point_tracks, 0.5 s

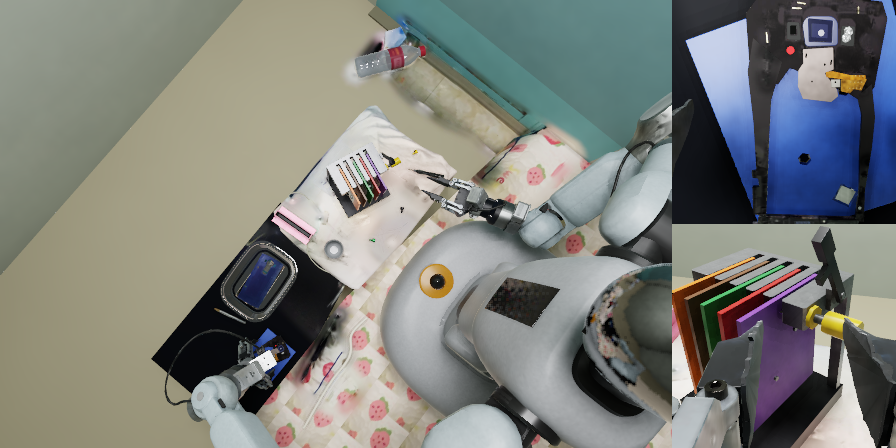R 240 -102 1078, -90 -39 20, 41 -90 10, 34. L -204 382 1207, 21 -2 98, 50 86 -9, 91. Camera 1286, 0 -10 -99
0: (471.9, 202.4, 1.054)
1: (423.6, 194.3, 1.076)
2: (431.7, 175.7, 1.081)
10: (249.2, 369.5, 1.090)
11: (275.6, 371.4, 1.202)
12: (257.2, 337.7, 1.212)

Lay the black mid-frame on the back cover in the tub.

0: (474.9, 207.9, 1.054)
1: (426.8, 198.3, 1.076)
2: (435.6, 179.8, 1.081)
10: (251.3, 369.9, 1.103)
11: (277.1, 372.4, 1.215)
12: (259.1, 338.4, 1.226)
